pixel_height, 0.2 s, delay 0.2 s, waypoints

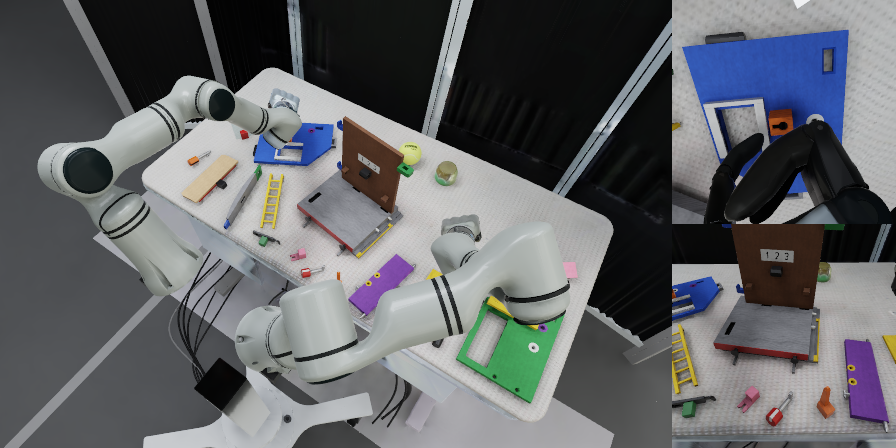R 273 879 487, -11 96 -26, 13 27 95, 36, tips -17 94 114, -33 125 135, -29 87 77, -41 86 60, -60 81 54. L -146 904 944, 8 100 0, 17 -1 99, 38, tips 18 92 116, 42 122 140, 36 84 80, 48 85 63, 64 81 53. Camera 976, 0 83 55, 100 0 0

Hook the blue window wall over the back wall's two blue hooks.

R453258097500500500506t500501499i500499500 L286126069500500500507t500500500i500499500
